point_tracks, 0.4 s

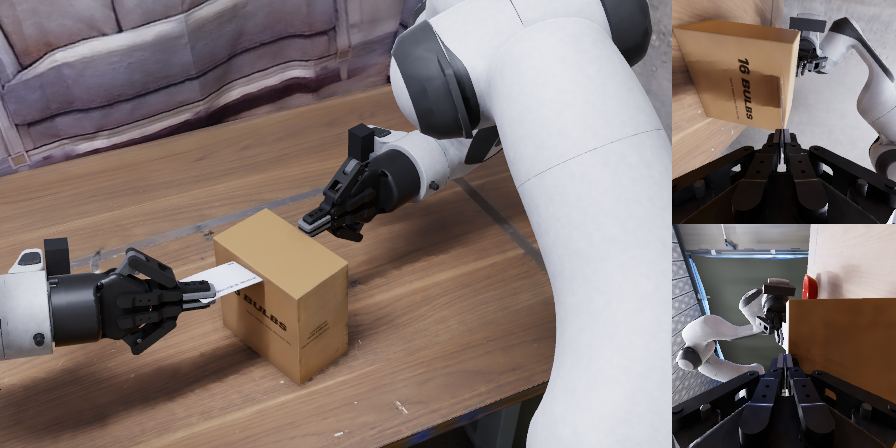R -27 -1 1037, -74 42 -53, 0 78 62, 1. L -154 79 930, 94 -9 33, 8 -88 -47, 3. Camera 806, 0 -78 -63
0: (382.5, 184.8, 1.101)
1: (314.2, 216.4, 1.031)
2: (314.4, 229.8, 1.044)
10: (85.2, 308.0, 0.890)
11: (197.3, 286.4, 0.925)
12: (197.2, 303.8, 0.935)

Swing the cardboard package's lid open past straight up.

0: (378.1, 168.2, 1.078)
1: (308.2, 203.1, 1.010)
2: (309.0, 215.9, 1.023)
10: (85.2, 308.0, 0.891)
11: (197.3, 287.4, 0.925)
12: (197.2, 302.8, 0.935)
